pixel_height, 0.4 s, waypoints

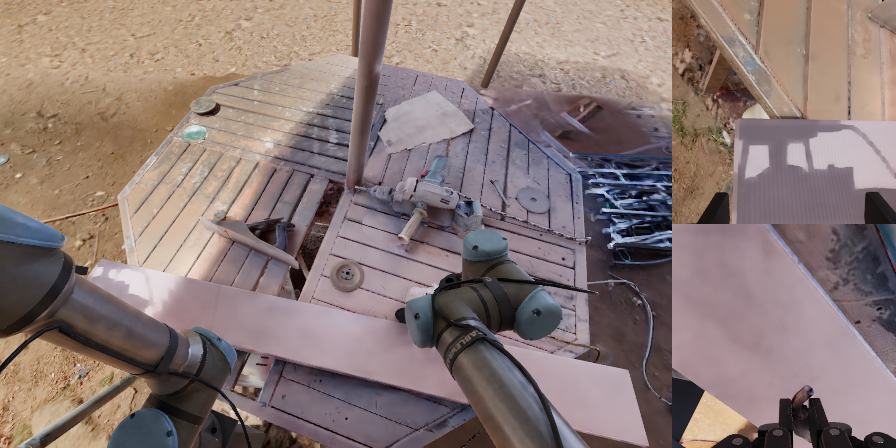R 321 799 162, 18 90 -39, 80 10 59, 15. L -666 800 364, 49 85 20, 87 -44 -23, 87. Camera 901, 0 84 54, 100 0 0

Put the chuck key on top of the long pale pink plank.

R477362069500500500485 L079271102500500500500
